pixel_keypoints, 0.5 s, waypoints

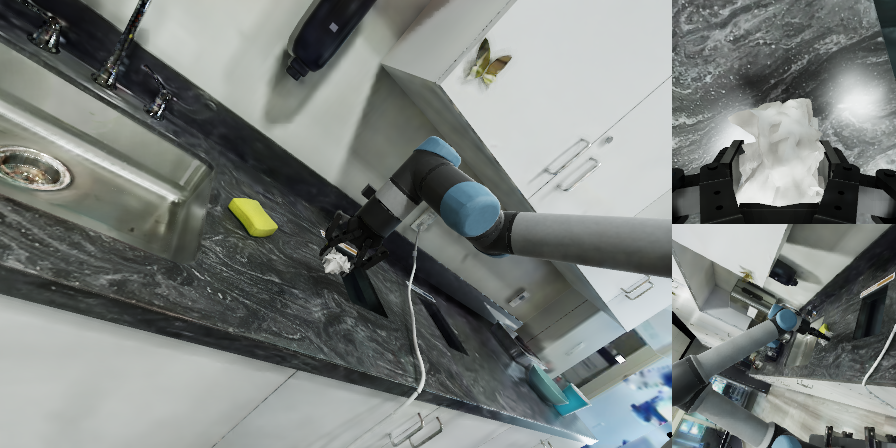R 0 77 625, -65 71 28, 76 62 20, 48. Camera 441, 66 -70 -28

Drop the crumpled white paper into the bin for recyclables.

R571496741534541735541549725
